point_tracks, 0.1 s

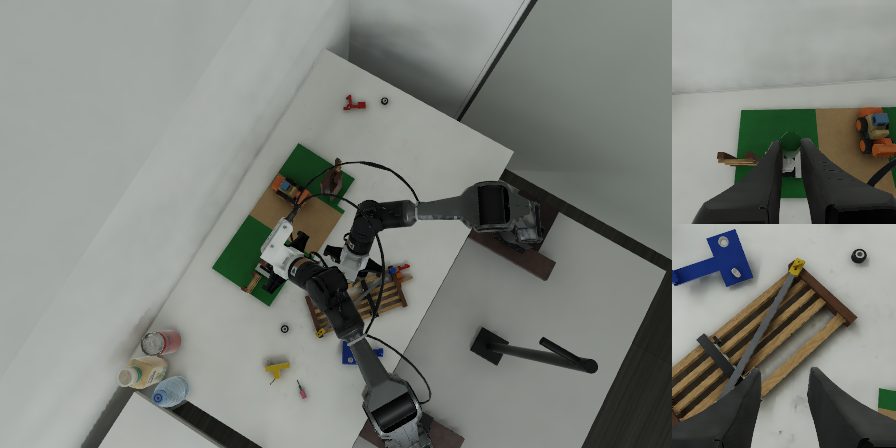R 30 132 1334, -19 66 73, -92 -38 11, 31. L -147 63 1197, -59 -25 77, 55 -82 16, 12. Camera 1440, 0 -17 -99
0: (359.2, 246.9, 1.247)
1: (357.9, 281.9, 1.331)
2: (338.8, 273.6, 1.337)
10: (298.7, 269.8, 1.105)
11: (273.2, 246.7, 1.200)
12: (264.9, 258.8, 1.194)

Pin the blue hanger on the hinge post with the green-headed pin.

0: (358.1, 264.1, 1.240)
1: (360.9, 300.6, 1.318)
2: (340.6, 295.7, 1.322)
10: (298.4, 270.0, 1.105)
11: (271.8, 248.4, 1.199)
12: (266.7, 256.0, 1.196)
